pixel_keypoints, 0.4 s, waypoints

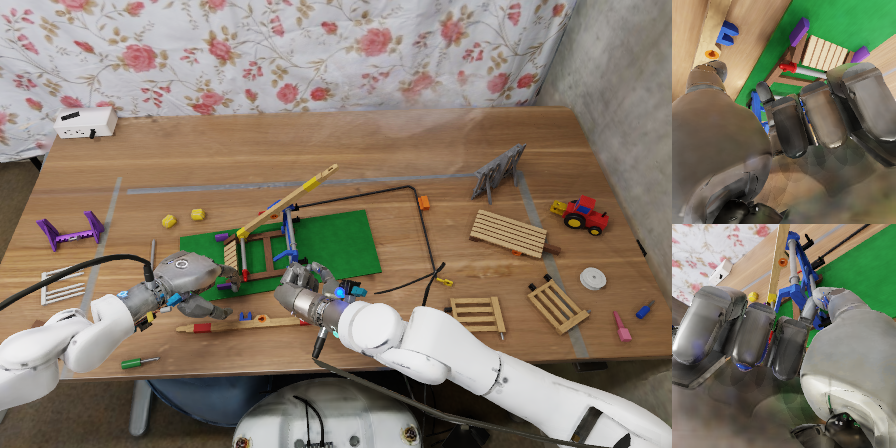R -45 85 893, 3 -66 75, 97 -17 -19, 0, tips -35 -162 231, -36 -165 233, -19 -147 138, 2 -149 134, 22 -157 126. L -208 149 887, 24 52 82, 13 -86 50, 35, tips -74 146 227, -73 190 227, -35 155 127, -17 158 124, 2 165 116. Camera 896, 0 -56 -83

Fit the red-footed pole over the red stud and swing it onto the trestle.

R473636499473564499482562499t499501501i500501500r500500500l500500500 L348613535389624528387667521t500500500i500500500
